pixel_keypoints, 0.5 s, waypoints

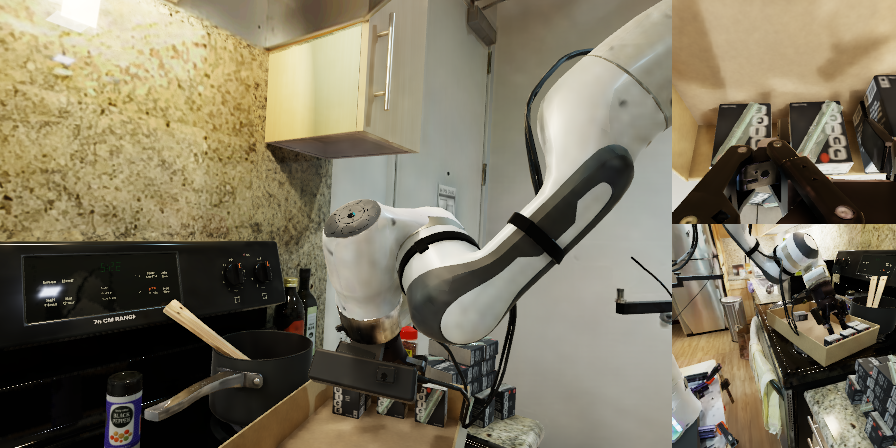R 82 271 658, 19 82 55, -92 -5 39, 57. Camera 325, 5 -100 0

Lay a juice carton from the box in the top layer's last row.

R546675544576752542535739537
